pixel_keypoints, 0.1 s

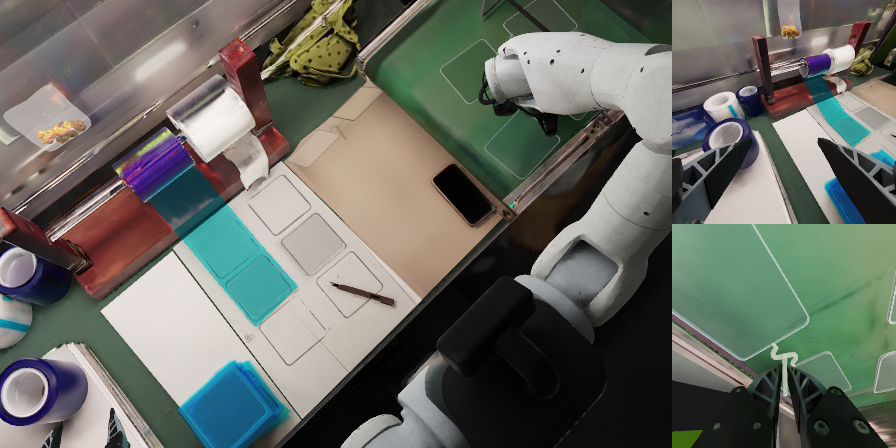R 435 -230 1061, 53 8 84, -17 -97 20, 5. L -405 327 865, -22 -58 79, 97 -23 10, 80. Camera 1225, 0 -29 -96

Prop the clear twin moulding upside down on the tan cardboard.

R702300493716333495713320494 L246878505276782502240795506
